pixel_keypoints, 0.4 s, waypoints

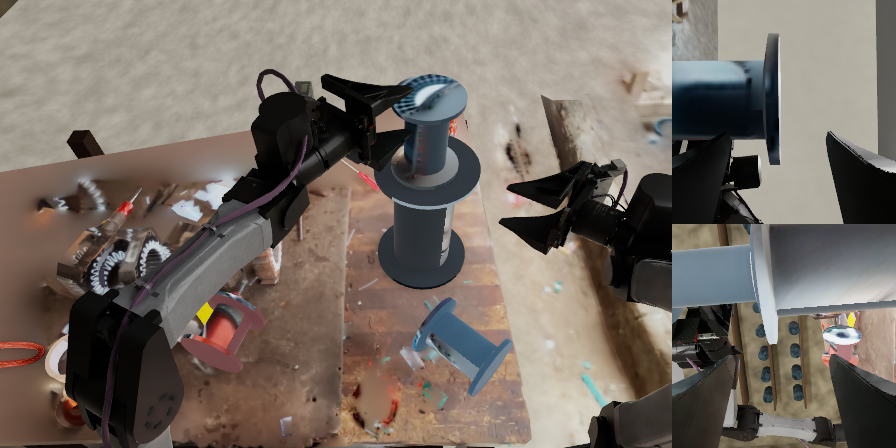R 278 -31 758, -75 -43 50, 9 68 72, 71. L 92 -158 685, 70 -60 39, -10 -63 -77, 72. Camera 823, -10 -63 -77

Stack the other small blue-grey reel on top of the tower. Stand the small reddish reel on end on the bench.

R725565423645494494664559472 L479440456539336488536417480
